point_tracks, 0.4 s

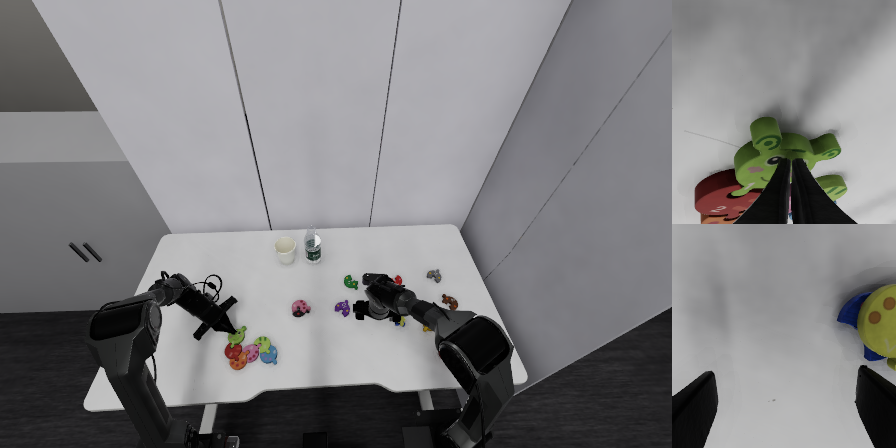R 124 278 872, 6 53 85, 100 3 -8, 76. L -313 320 870, 51 70 50, 66 -69 30, 0. Camera 880, 1 -69 -72
0: (379.8, 304.0, 0.770)
1: (361.0, 314.8, 0.876)
2: (392.9, 316.5, 0.868)
10: (203.1, 307.8, 0.810)
11: (235.0, 327.2, 0.873)
12: (229.9, 332.5, 0.867)

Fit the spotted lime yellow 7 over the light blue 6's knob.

0: (391.3, 297.4, 0.787)
1: (374.7, 308.6, 0.895)
2: (406.4, 315.2, 0.871)
10: (203.5, 308.7, 0.812)
11: (234.9, 328.3, 0.875)
12: (229.8, 333.6, 0.869)
